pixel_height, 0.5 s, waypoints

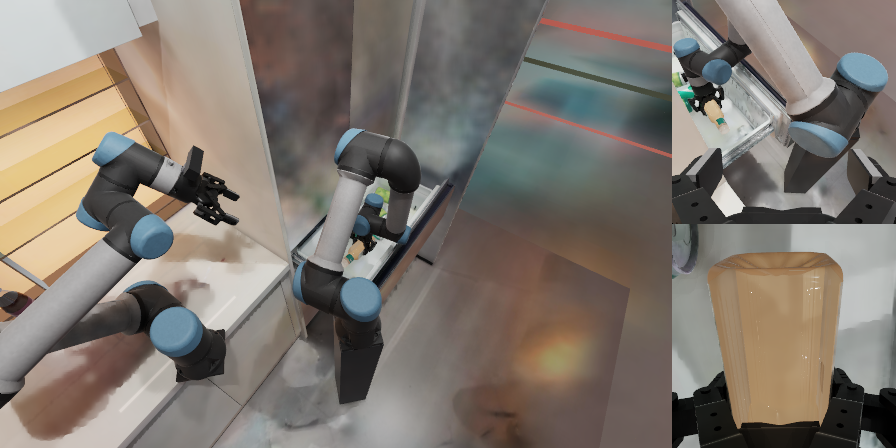R 107 1268 858, -16 97 -17, 73 0 -69, 53. L -256 623 543, 70 71 6, 19 -11 -97, 84. Camera 1381, 0 78 62, 100 0 0

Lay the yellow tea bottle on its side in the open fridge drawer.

R360253077500500499461 L235209757500500500499
